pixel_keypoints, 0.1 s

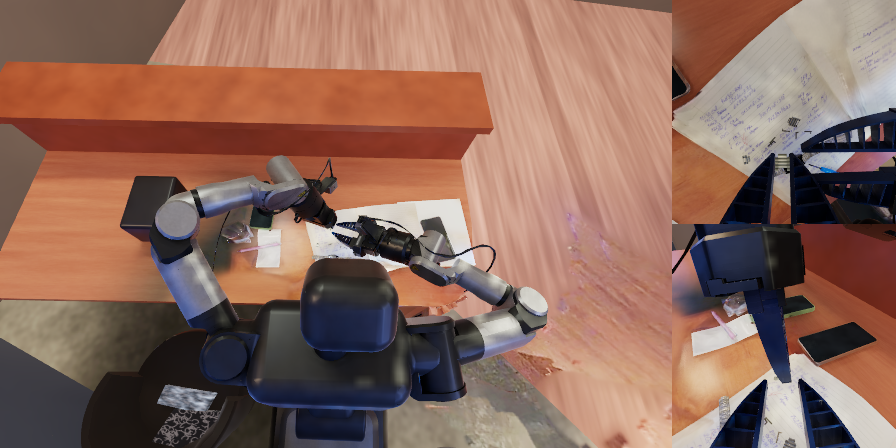R 7 20 1002, -85 -24 47, 43 -82 37, 27. L -23 8 1006, 35 41 84, 85 24 -47, 12. Camera 1025, 1 -40 -91

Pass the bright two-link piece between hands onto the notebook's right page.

R532523507496516508501501504 L477479500495505503491503497
